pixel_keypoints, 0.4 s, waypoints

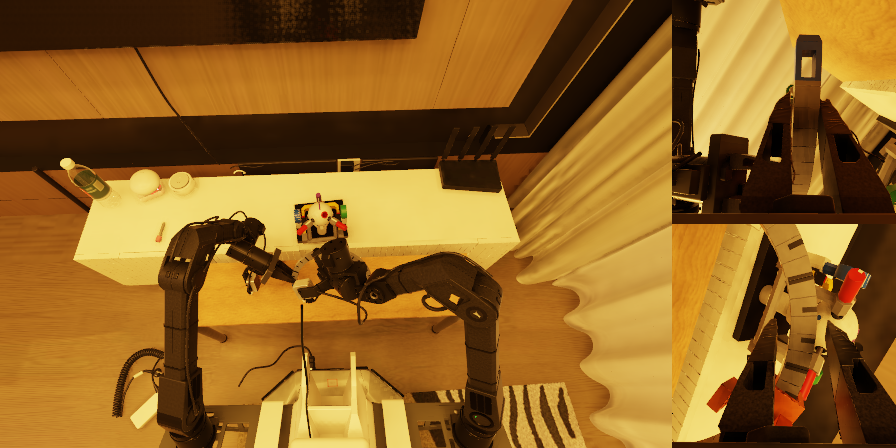R -43 84 866, -41 -28 87, -40 -80 -44, 28. L -116 149 925, 85 47 22, 6 -50 86, 14. Camera 982, 0 -45 -89

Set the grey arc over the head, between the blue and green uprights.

R501573512483550503481541518 L420550501460575495458583508
